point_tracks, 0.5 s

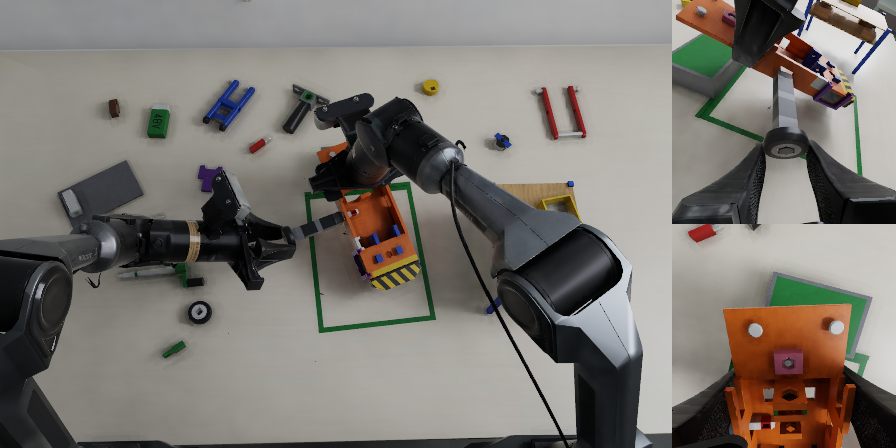R 30 -69 861, -14 18 97, 92 -34 20, 80. L -81 26 836, 82 3 57, 40 69 -61, 35. Camera 850, 0 -41 -91
0: (371.7, 155.7, 0.744)
1: (325.2, 189.8, 0.851)
2: (385.1, 168.2, 0.871)
10: (203.9, 240.9, 0.768)
11: (287.8, 255.2, 0.820)
12: (275.4, 229.0, 0.853)

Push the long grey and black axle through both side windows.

0: (371.7, 155.5, 0.744)
1: (337.9, 185.0, 0.855)
2: (372.9, 172.4, 0.867)
10: (204.0, 241.4, 0.766)
11: (284.3, 246.4, 0.828)
12: (279.7, 236.8, 0.840)
